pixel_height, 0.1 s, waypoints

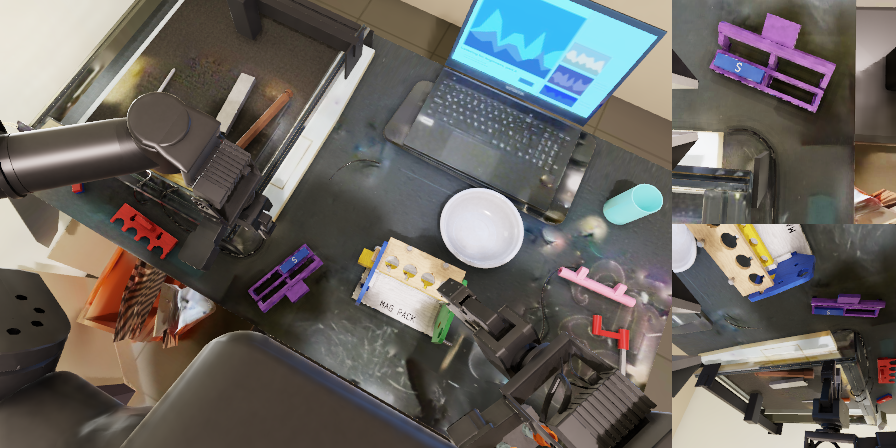R 166 585 60, -44 64 63, -48 -76 44, 33. L -148 757 213, 8 99 -7, -89 10 45, 33. Camera 899, 0 96 28, 100 0 0

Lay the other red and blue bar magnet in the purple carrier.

R455297314500500500501 L233213182498483498501
